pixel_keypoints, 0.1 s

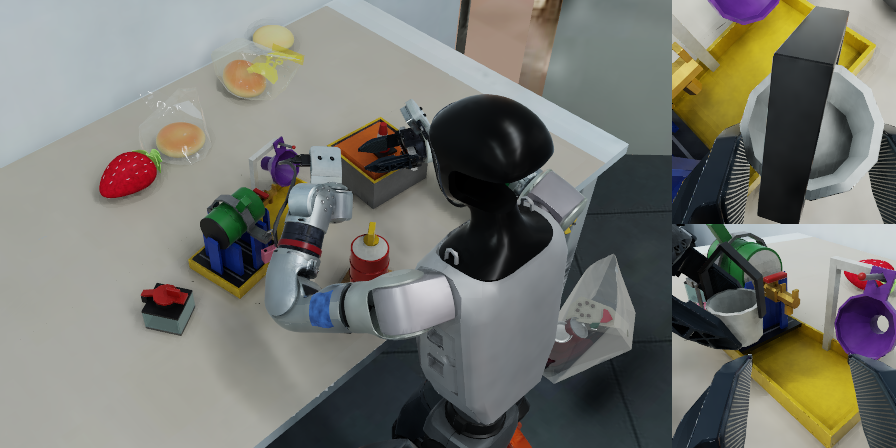R 55 -114 1438, -97 22 -11, -23 -69 69, 43. L -38 -37 1412, -17 -5 98, 98 3 17, 46. Camera 1089, 0 -70 -72

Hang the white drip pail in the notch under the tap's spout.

R598380500536421499527383501 L492469517489467514457473512
